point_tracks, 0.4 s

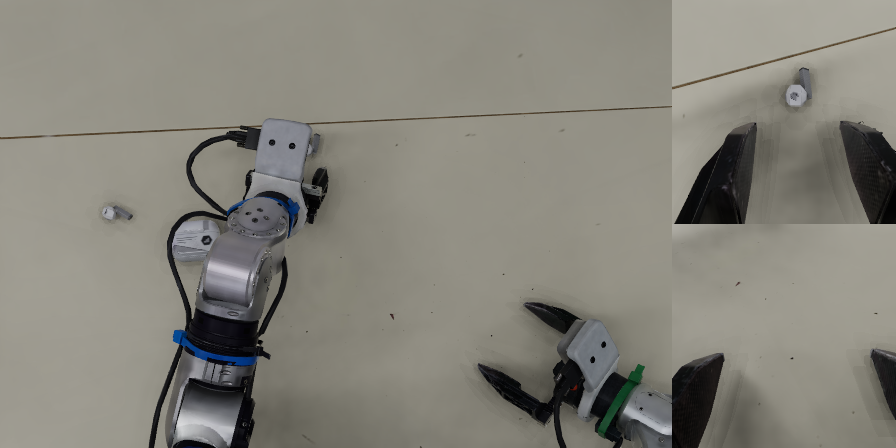R 184 123 924, -75 -41 51, 63 -68 37, 81. L -42 -61 968, 20 -46 87, 97 24 -9, 45. Camera 940, 0 -28 -96
0: (614.3, 398.8, 0.862)
1: (483.4, 376.0, 0.905)
2: (536.3, 306.1, 0.943)
10: (269.9, 217.4, 0.864)
11: (326.7, 175.4, 0.965)
12: (269.8, 161.8, 0.971)

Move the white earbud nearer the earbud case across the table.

10: (273.3, 210.0, 0.855)
11: (330.4, 166.0, 0.955)
12: (273.5, 151.1, 0.960)
